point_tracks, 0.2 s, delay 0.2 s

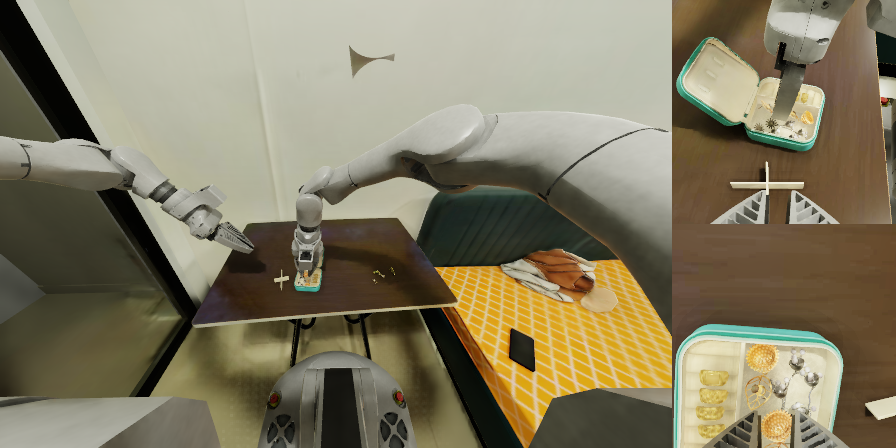R -114 186 717, -14 74 65, -99 -8 -12, 17. L -284 77 608, 59 62 52, 19 52 -83, 10. Base. Camera 580, 1 -85 -52
0: (307.2, 252.4, 0.639)
1: (310.9, 273.0, 0.719)
2: (301.2, 272.5, 0.715)
10: (213.7, 224.9, 0.546)
11: (247.2, 250.7, 0.596)
12: (249.1, 244.8, 0.621)
base: (0.000, 0.000, 0.000)

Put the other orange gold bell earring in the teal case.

0: (307.6, 252.7, 0.640)
1: (310.9, 273.1, 0.721)
2: (302.0, 272.7, 0.717)
10: (213.7, 224.9, 0.546)
11: (247.2, 250.7, 0.595)
12: (249.1, 244.8, 0.621)
